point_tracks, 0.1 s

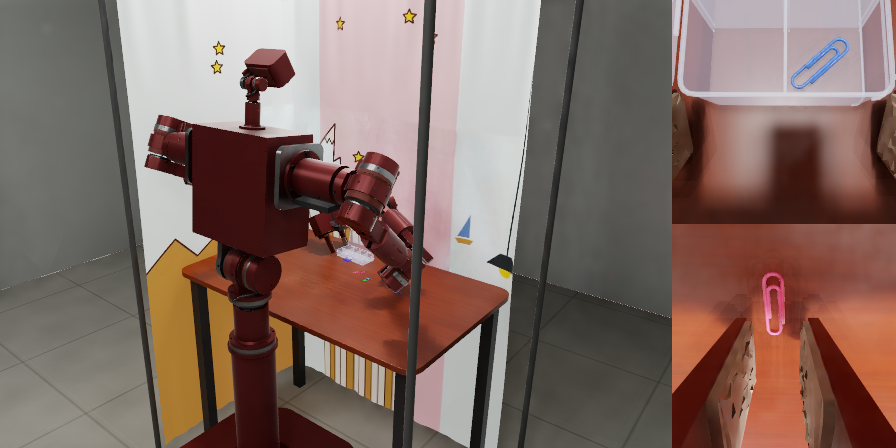R 217 164 1976, 18 82 55, -79 -21 57, 15. L 13 85 2214, 39 92 -4, -71 27 -65, 64. Camera 861, 0 -94 -34
0: (396.4, 244.4, 1.910)
1: (405.3, 274.5, 1.966)
2: (396.4, 271.8, 1.985)
10: (326.9, 217.4, 2.219)
11: (331.5, 250.2, 2.186)
12: (347.2, 243.5, 2.241)

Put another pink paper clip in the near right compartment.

0: (396.5, 246.9, 1.914)
1: (405.4, 276.8, 1.969)
2: (396.6, 274.1, 1.989)
10: (326.9, 217.5, 2.219)
11: (332.7, 249.7, 2.190)
12: (346.1, 244.1, 2.237)
